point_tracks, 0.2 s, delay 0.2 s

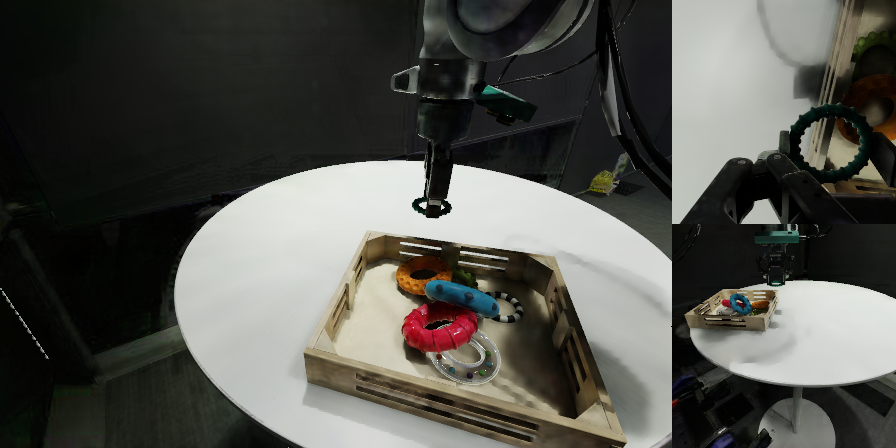R 159 -32 537, 1 87 49, -20 48 -85, 62. Camera 357, -4 -87 -49
0: (442.1, 131.5, 0.479)
1: (430.4, 194.8, 0.572)
2: (432.9, 215.9, 0.502)

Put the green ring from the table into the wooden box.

0: (423.2, 122.7, 0.447)
1: (416.2, 195.6, 0.524)
2: (415.9, 207.1, 0.488)
